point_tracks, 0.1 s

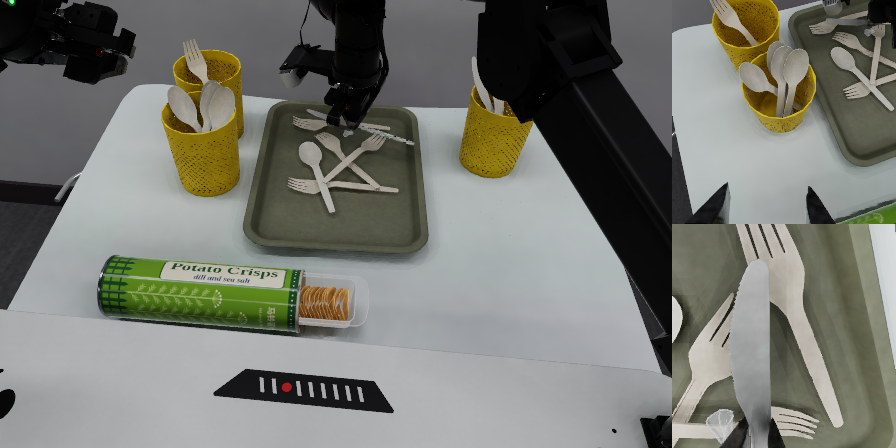R 27 -147 772, -1 56 83, 40 -76 52, 10. L -214 -148 485, 23 4 97, 93 30 -23, 35. Camera 507, 3 -68 -73
0: (359.0, 53.1, 0.673)
1: (351.1, 128.7, 0.764)
2: (358.9, 115.1, 0.780)
10: (-15.4, 1.3, 0.368)
11: (125.1, 67.8, 0.478)
12: (75.0, 54.2, 0.491)

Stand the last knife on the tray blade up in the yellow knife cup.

0: (368.4, 35.7, 0.645)
1: (356.5, 106.6, 0.747)
2: (363.5, 97.2, 0.755)
10: (-15.4, 1.1, 0.368)
11: (125.4, 67.8, 0.478)
12: (74.6, 54.0, 0.491)
